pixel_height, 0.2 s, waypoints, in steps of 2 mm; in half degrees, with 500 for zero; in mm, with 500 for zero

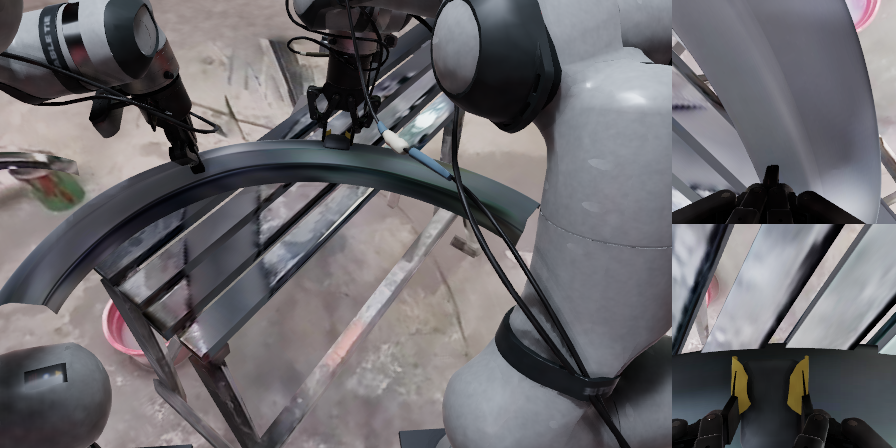R 29 622 722, -10 96 -25, 99 7 -10, 52. L -218 586 593, 19 98 -3, -18 7 98, 0. Camera 1602, 3 78 63, 100 -4 0

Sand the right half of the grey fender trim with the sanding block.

R317136488495490499459 L200175500497500499500
